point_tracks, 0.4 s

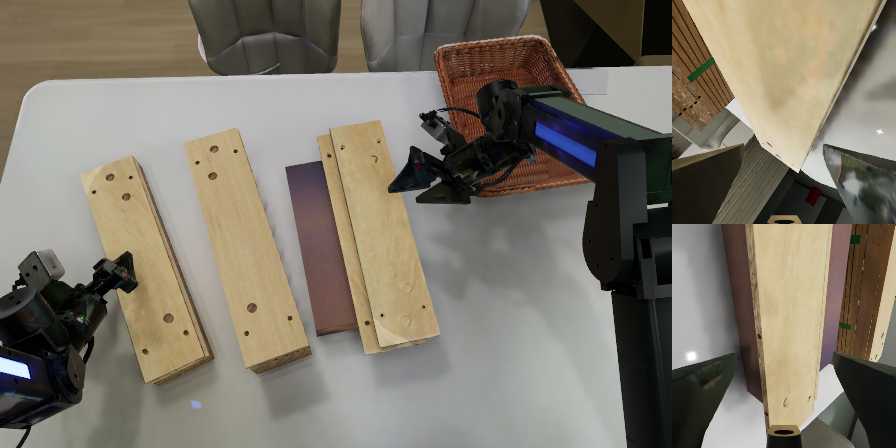R 115 -46 779, -72 36 59, -67 -18 -72, 75. L -343 70 765, 7 -54 84, -74 53 40, 66. Camera 800, 0 -39 -92
0: (477.3, 161.6, 0.708)
1: (425.7, 201.0, 0.813)
2: (391.4, 187.6, 0.745)
10: (74.4, 323.9, 0.664)
11: (99.1, 282.5, 0.782)
12: (130.4, 254.9, 0.747)

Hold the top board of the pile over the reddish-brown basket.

0: (460.0, 171.6, 0.726)
1: (408.6, 209.4, 0.828)
2: (375.9, 196.1, 0.756)
10: (81.9, 323.0, 0.668)
11: (105.8, 284.7, 0.788)
12: (136.6, 255.6, 0.754)
